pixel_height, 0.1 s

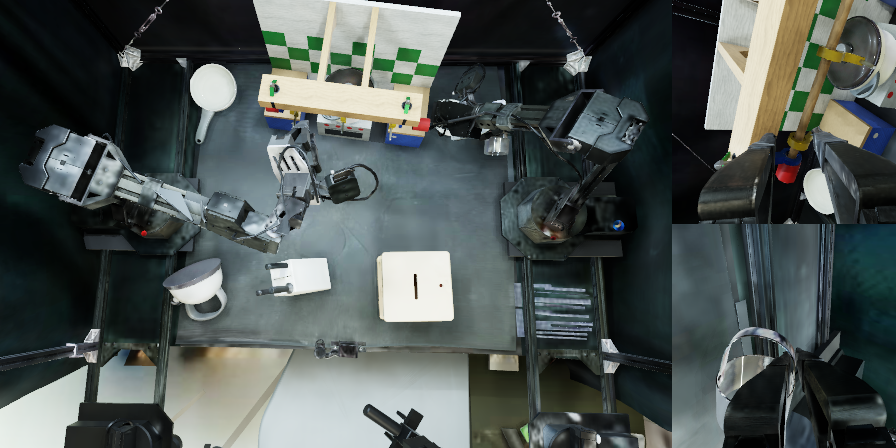R 395 944 396, 83 56 8, 56 -83 -2, 3. L -58 701 292, 23 36 91, 26 87 -41, 24. Camera 1029, -1 98 18, 100 1 0

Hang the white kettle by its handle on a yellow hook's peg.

R496133090512479482497 L294137352473513491501
